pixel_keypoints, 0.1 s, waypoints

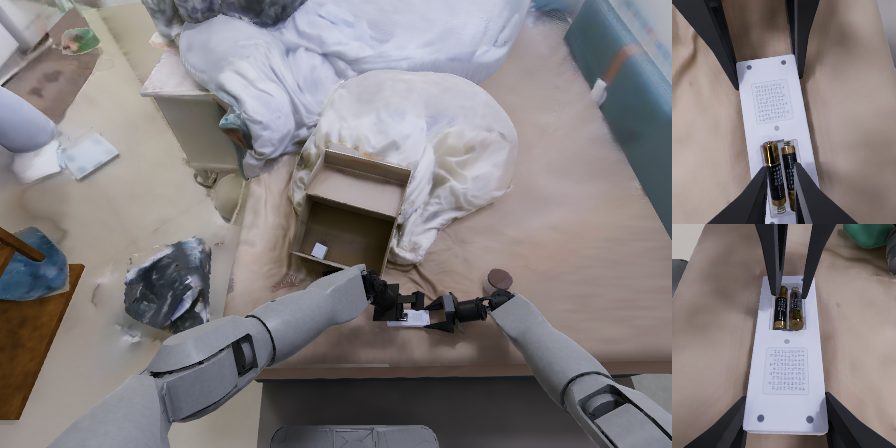R 265 274 967, -85 29 44, -1 -85 53, 45. L 183 256 946, 55 53 64, -19 83 -53, 16. Base. Camera 976, 0 -54 -84

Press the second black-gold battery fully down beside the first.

R632629500592654504588626497 L547601492569635490569612494 B500500500
